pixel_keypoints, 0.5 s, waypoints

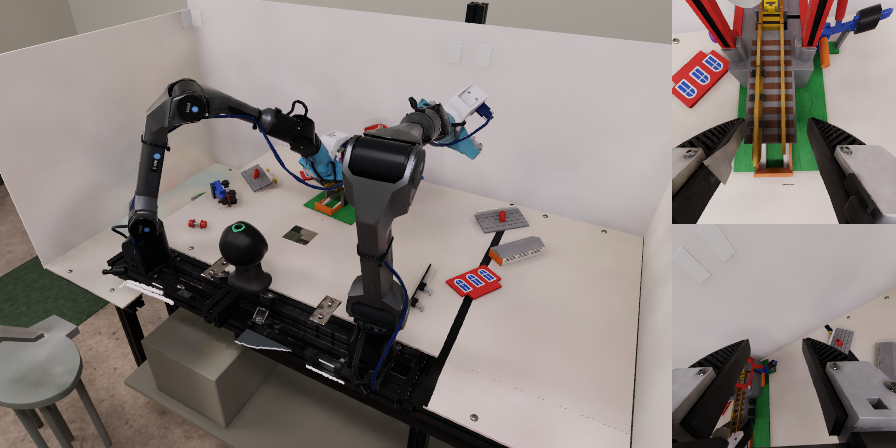R 272 -206 1055, 44 -13 89, 67 71 -23, 70. L 7 -98 1264, 35 41 84, 80 34 -50, 79. Camera 840, 0 -82 -57

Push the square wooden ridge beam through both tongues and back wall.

R608359500606342501637385500 L486412509519455507487438509
